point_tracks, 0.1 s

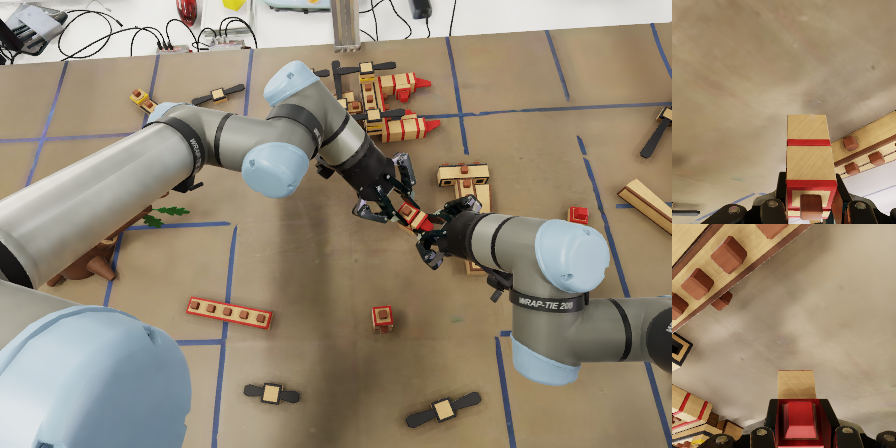R 158 4 757, -35 -11 93, -61 78 -14, 31. L 126 -20 761, 64 58 51, 61 -78 13, 31. Camera 786, -7 -41 -91
0: (468.7, 235.5, 0.645)
1: (433.6, 214.9, 0.760)
2: (416.9, 237.4, 0.753)
10: (366.5, 169.4, 0.700)
11: (415.5, 201.6, 0.765)
12: (398.6, 224.3, 0.758)

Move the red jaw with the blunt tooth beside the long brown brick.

0: (467.2, 234.1, 0.646)
1: (427.3, 220.5, 0.759)
2: (420.7, 229.4, 0.756)
10: (366.6, 169.5, 0.700)
11: (410.5, 208.6, 0.763)
12: (403.9, 217.4, 0.760)
